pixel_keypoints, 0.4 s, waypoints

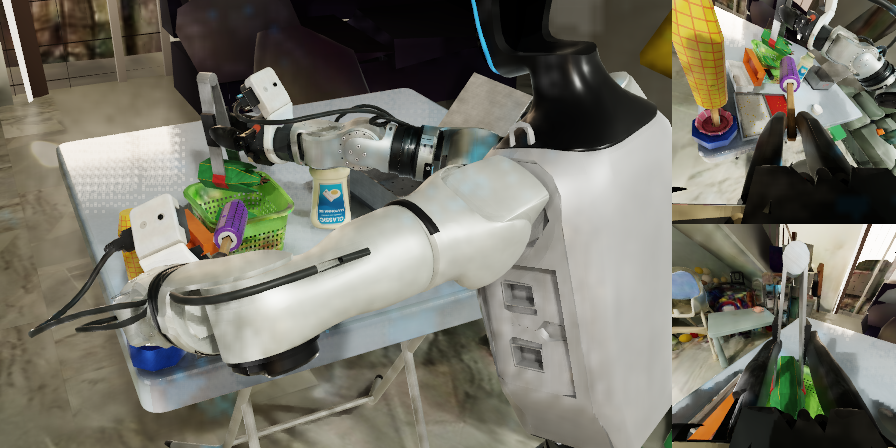R -154 -125 1052, -83 -17 53, 55 -45 70, 34. L -126 46 812, 17 -14 97, 90 -39 -22, 9. Camera 571, 0 -87 -48

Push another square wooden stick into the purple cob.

R460422519385411528395402506 L338605499389561501372571498
